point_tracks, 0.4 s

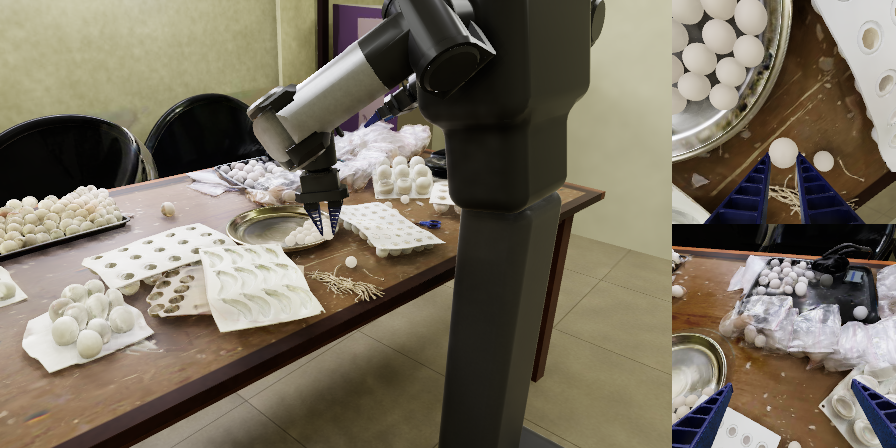R 114 -284 1437, -68 31 66, 59 -31 75, 103. L -19 17 1212, 14 92 37, 99 -9 -14, 24. Camera 543, 0 -92 -38
0: (410.5, 101.1, 1.358)
1: (364.8, 125.3, 1.391)
2: (388.3, 118.0, 1.483)
10: (320.1, 182.3, 1.168)
11: (337.0, 230.2, 1.209)
12: (318.5, 231.9, 1.215)

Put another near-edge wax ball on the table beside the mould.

10: (350.8, 199.4, 1.151)
11: (365.4, 247.9, 1.191)
12: (349.5, 248.9, 1.198)
